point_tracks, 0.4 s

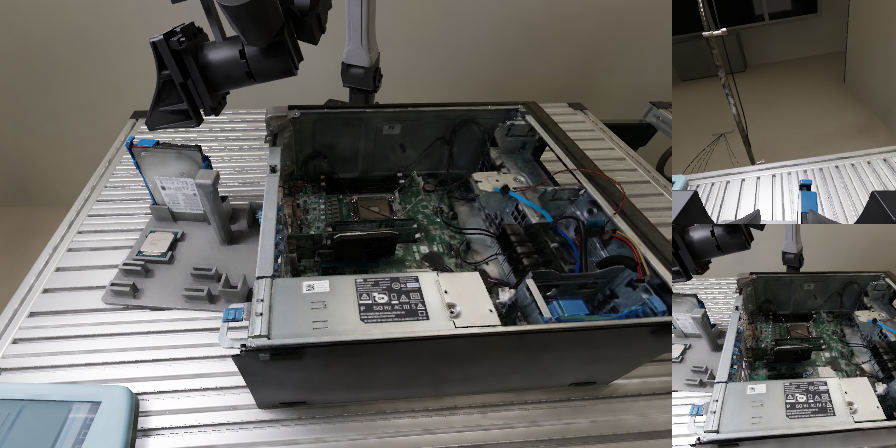R -233 -142 460, -98 17 12, -1 -63 78, 41. Camera 451, 2 -69 -73
0: (246.9, 99.3, 0.445)
1: (152.8, 127.4, 0.436)
2: (170.4, 109.8, 0.483)

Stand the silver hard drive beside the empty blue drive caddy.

0: (239.3, 122.3, 0.471)
1: (150.6, 144.8, 0.467)
2: (168.3, 123.2, 0.510)
